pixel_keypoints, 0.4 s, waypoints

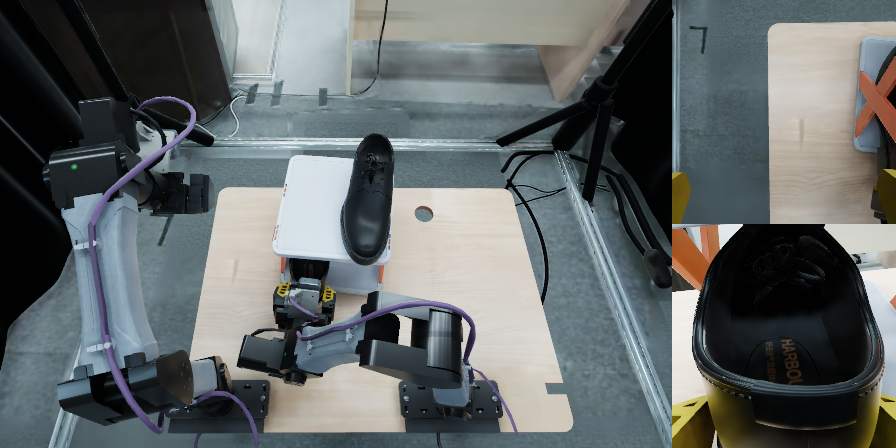R -61 137 851, 9 -68 73, 99 12 -1, 70. L -277 -47 689, 0 4 100, 100 0 0, 93. Camera 892, 1 -51 -86

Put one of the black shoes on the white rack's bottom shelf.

R457642537456568529478573531 L305445500
